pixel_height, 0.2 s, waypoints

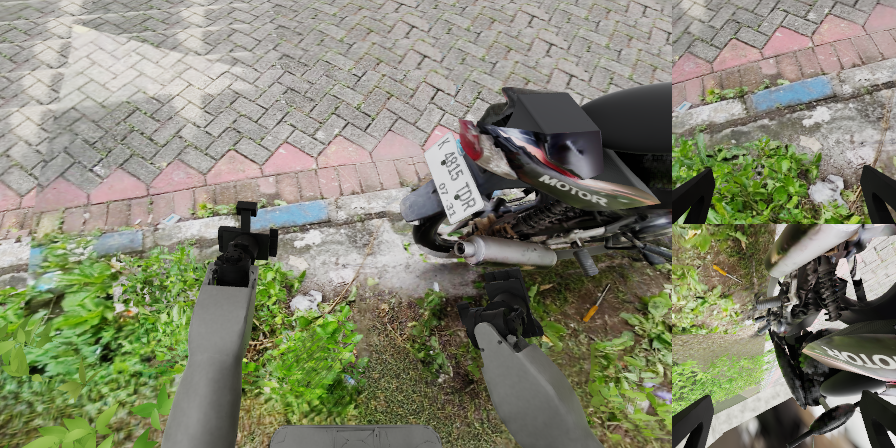R 389 673 249, 63 60 49, -27 -42 86, 90. L -207 720 433, -5 60 80, 99 11 -3, 89. Base. Camera 1390, 0 84 54, 100 0 0

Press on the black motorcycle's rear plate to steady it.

R519295716501501502500 L253232670500500500500 B517510497
